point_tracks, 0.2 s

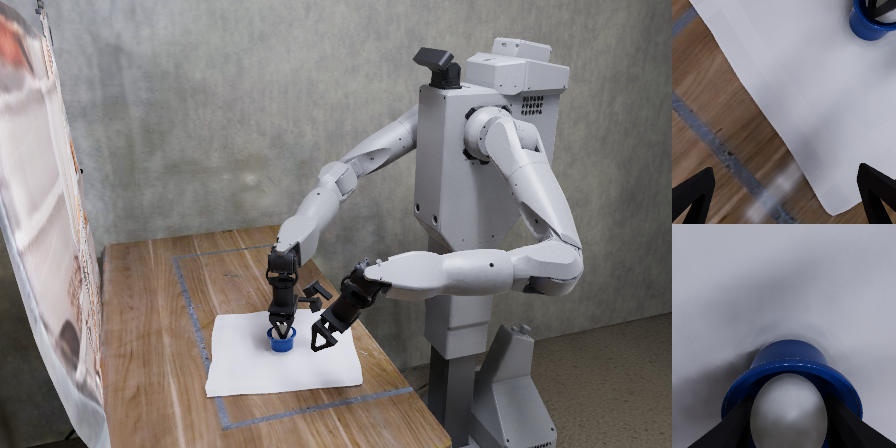R -143 296 1674, -1 94 35, -11 34 -93, 44. L -29 271 1449, -48 71 51, 44 -31 84, 89. Base. Head 0 50. Camera 904, 0 -94 -34
0: (283.0, 292.2, 1.633)
1: (286.2, 325.5, 1.704)
2: (281.9, 337.3, 1.645)
10: (348.3, 305.2, 1.388)
11: (334.1, 327.3, 1.495)
12: (313.0, 348.6, 1.404)
base: (0.000, 0.000, 0.000)
head: (0.000, 0.877)

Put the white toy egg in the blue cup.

0: (283.0, 292.2, 1.633)
1: (286.7, 324.2, 1.711)
2: (281.2, 338.7, 1.638)
10: (348.4, 305.2, 1.388)
11: (334.2, 327.2, 1.495)
12: (312.9, 348.7, 1.403)
base: (0.000, 0.000, -0.001)
